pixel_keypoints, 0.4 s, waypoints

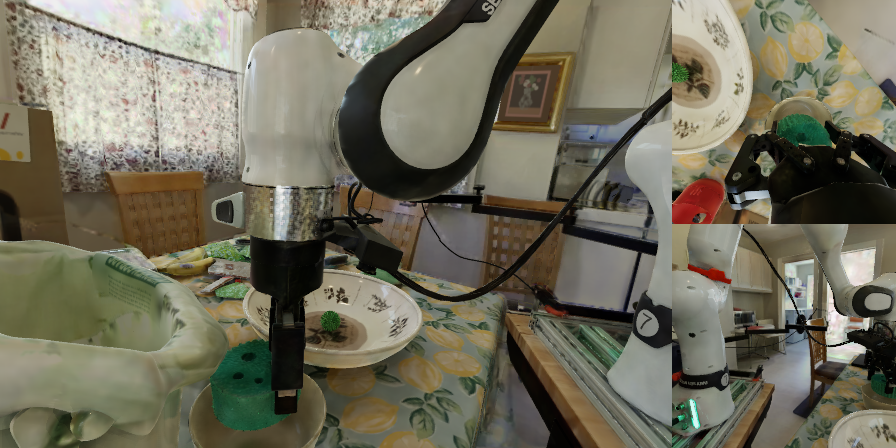R -56 174 360, -5 98 20, 16 21 -97, 83. Camera 346, 8 -97 -22

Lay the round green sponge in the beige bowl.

R450654533447768478446834592
